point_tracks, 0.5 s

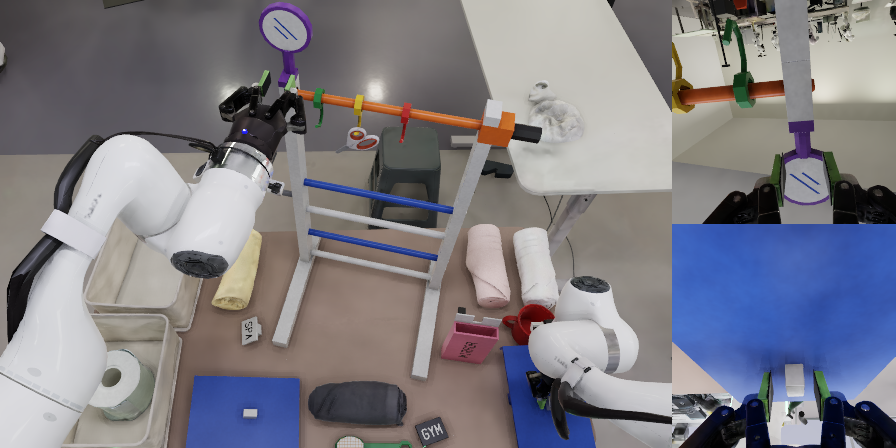R 481 398 1149, 2 83 55, 100 -4 2, 42. L -91 -227 825, 24 -81 54, -97 -20 14, 38. Camera 1233, 0 -55 -84
0: (563.5, 365.3, 1.083)
1: (537.6, 402.5, 1.149)
2: (564.8, 401.3, 1.150)
10: (254.7, 136.1, 0.760)
11: (261.9, 79.6, 0.829)
12: (296.2, 85.2, 0.821)

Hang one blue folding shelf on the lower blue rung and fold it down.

0: (563.4, 365.5, 1.083)
1: (546.7, 402.2, 1.149)
2: (555.6, 401.9, 1.149)
10: (254.5, 136.5, 0.760)
11: (261.8, 79.9, 0.829)
12: (296.0, 85.5, 0.821)
